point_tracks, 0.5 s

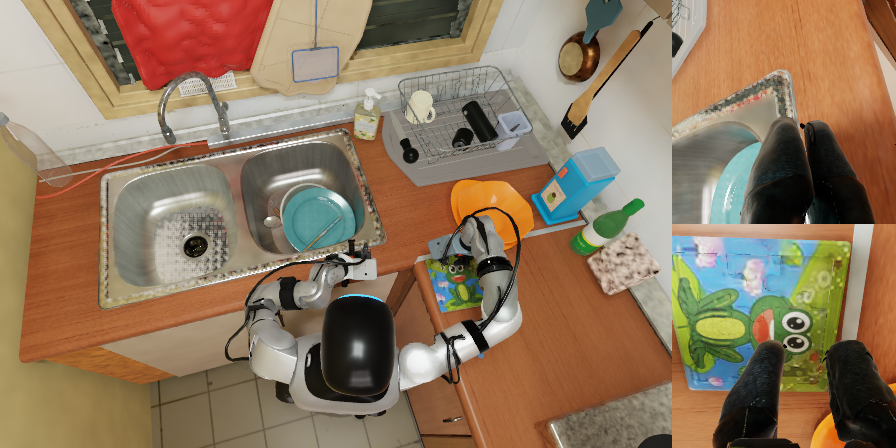R 304 90 1001, -5 48 88, -19 -87 46, 23. L 73 83 1014, 61 -20 77, 5 98 20, 0. Camera 1010, 2 -47 -88
0: (472.5, 238.6, 0.896)
1: (458.6, 267.2, 0.992)
2: (453.1, 252.0, 1.011)
10: (335.9, 269.3, 0.922)
11: (364.5, 259.8, 1.016)
12: (364.2, 252.4, 1.012)

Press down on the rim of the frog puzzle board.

0: (468.4, 236.3, 0.906)
1: (456.2, 265.0, 1.001)
2: (451.0, 250.3, 1.021)
10: (359.0, 282.2, 0.919)
11: (391.7, 274.9, 1.001)
12: (393.0, 267.8, 0.994)
